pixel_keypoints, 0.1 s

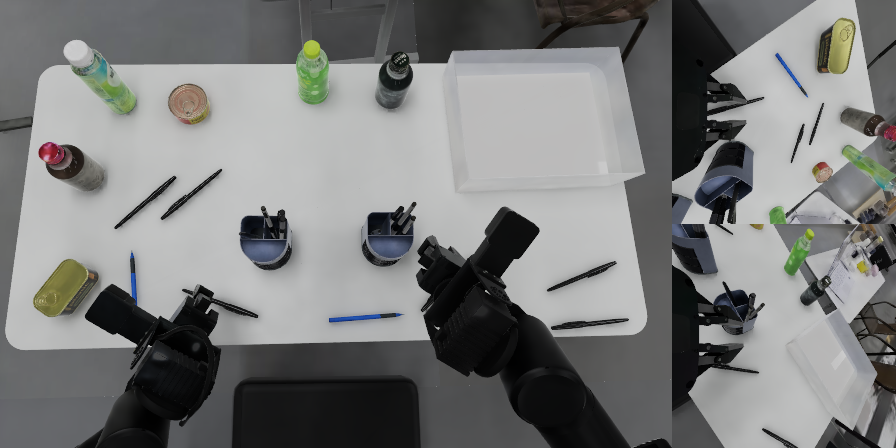R 163 42 698, 5 -33 94, 86 49 13, 29. L -235 129 747, -16 -27 95, 60 -79 -12, 29. Camera 847, 3 -22 -98

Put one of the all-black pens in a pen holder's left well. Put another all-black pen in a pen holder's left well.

R627582510595529514622556513 L345656494369593501352633498
